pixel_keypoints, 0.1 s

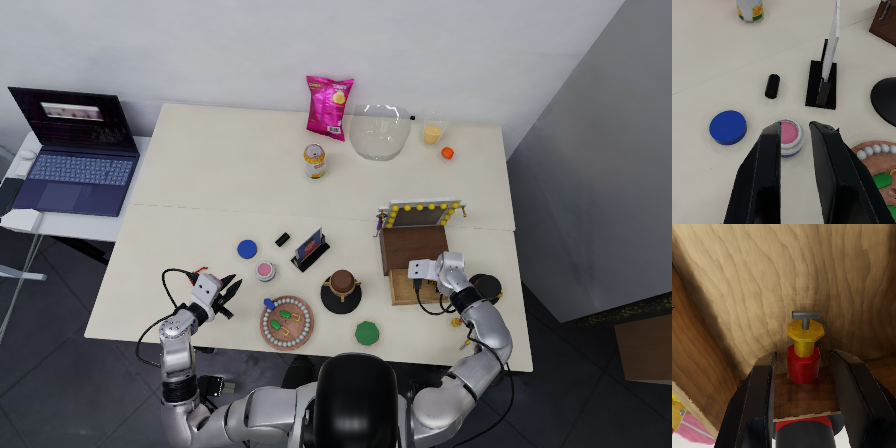R 283 160 979, 9 41 91, 15 -91 40, 31. L -237 132 842, 52 -50 69, 81 53 -23, 16. Camera 1001, 1 -40 -92

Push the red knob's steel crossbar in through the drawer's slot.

R610568502602603500603573503 L360635500407591499394576501
